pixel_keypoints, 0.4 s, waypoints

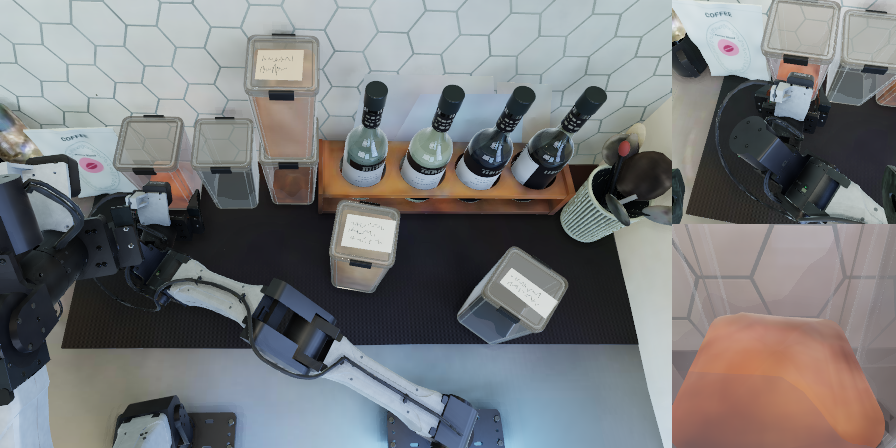R -323 -57 908, 2 -78 62, 100 3 1, 92. L -303 2 562, -16 -33 93, 98 -16 11, 98. Camera 881, 4 -41 -91

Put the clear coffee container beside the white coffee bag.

R324522522314451520359451523 L212565500305492501201515499
